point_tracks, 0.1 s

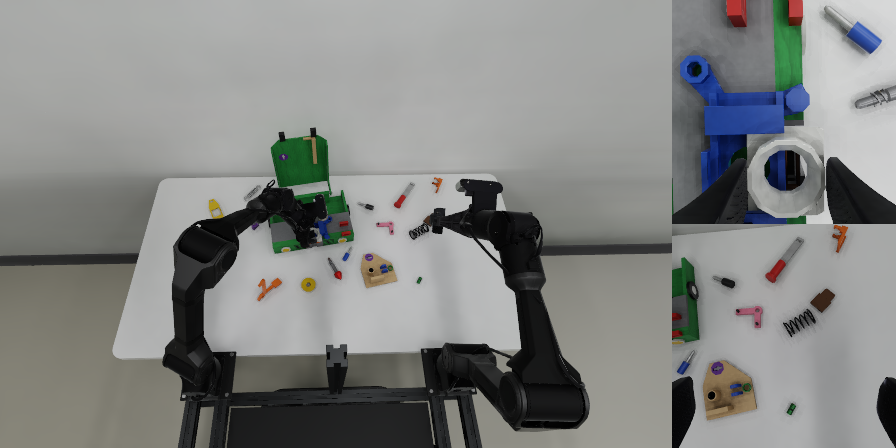R 273 -9 796, -11 -7 99, 99 6 11, 98. L -72 27 1043, 32 42 85, 17 86 -48, 40. Camera 991, 1 -50 -87
0: (483.7, 223.9, 0.677)
1: (431.0, 218.6, 0.790)
2: (480.5, 221.7, 0.803)
10: (294.8, 215.6, 0.941)
11: (313.2, 242.0, 1.029)
12: (310.4, 224.6, 1.058)

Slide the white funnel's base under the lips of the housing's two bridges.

0: (483.7, 223.9, 0.677)
1: (430.6, 218.5, 0.789)
2: (480.8, 221.7, 0.803)
10: (294.6, 214.4, 0.942)
11: (312.0, 235.0, 1.039)
12: (311.0, 229.2, 1.049)
